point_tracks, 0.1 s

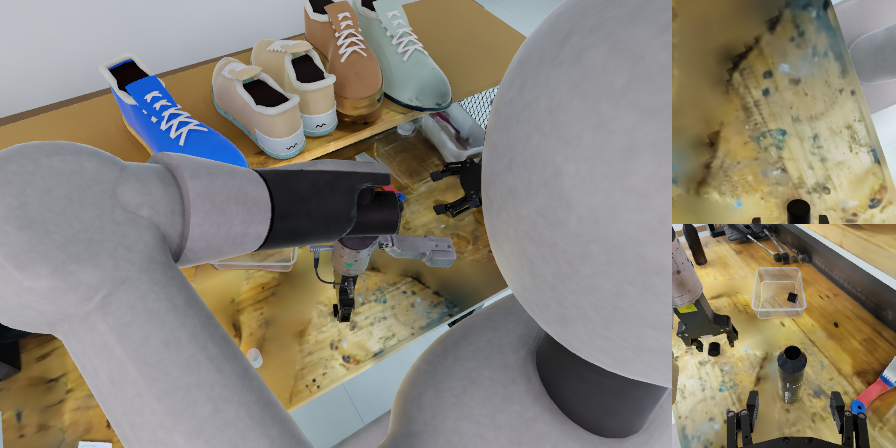R 181 -56 730, -87 24 43, 7 -80 59, 68. L 8 133 751, -9 58 81, 10 81 -57, 56. Camera 724, 0 -59 -81
0: (514.3, 170.7, 0.678)
1: (443.3, 211.4, 0.704)
2: (439.2, 172.6, 0.756)
10: (348.4, 265.1, 0.654)
11: (343.1, 319.1, 0.730)
12: (338.4, 280.0, 0.773)

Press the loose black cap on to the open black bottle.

0: (514.3, 170.7, 0.678)
1: (443.3, 211.6, 0.703)
2: (439.2, 172.4, 0.756)
10: (340.7, 276.6, 0.668)
11: (343.1, 329.0, 0.742)
12: (338.1, 290.5, 0.787)
